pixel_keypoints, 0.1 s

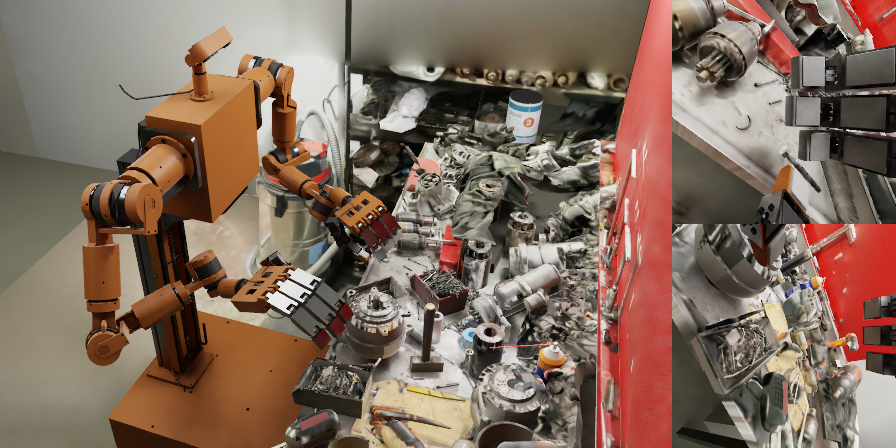R -40 206 1597, 60 63 48, -3 -59 81, 114, tips -129 -32 147, -226 -161 109, -205 -195 105, -177 -220 91. L 112 100 2030, 34 77 54, 89 -9 -44, 9, tips -135 68 120, -118 89 114, -81 102 111, -59 127 100. Camera 1281, 0 -83 -56

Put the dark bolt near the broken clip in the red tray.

R450587500t500500500i501501501m501500501r500500500 L534500486551545487545545487t500500500i500500501m500500500r500500500
